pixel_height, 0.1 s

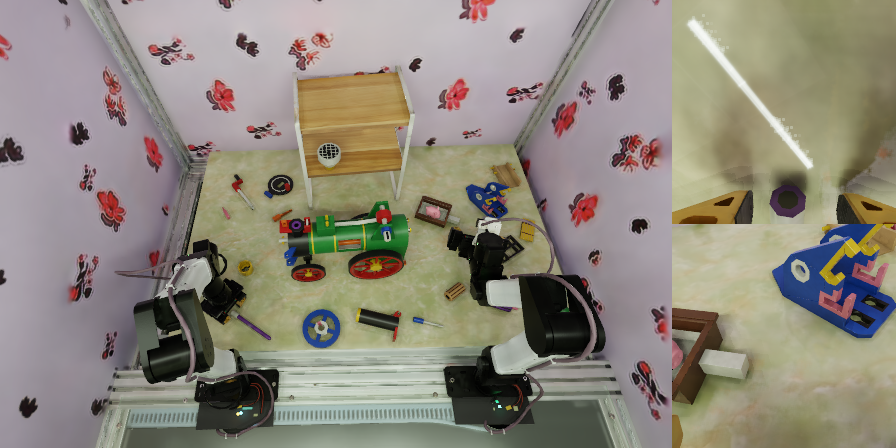R 377 891 510, 21 43 88, 97 1 -24, 93. L -300 944 311, 10 99 -8, 55 1 83, 38. Camera 961, -2 85 53, 100 2 0

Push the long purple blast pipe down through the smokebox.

R476234071 L232311027496499499500
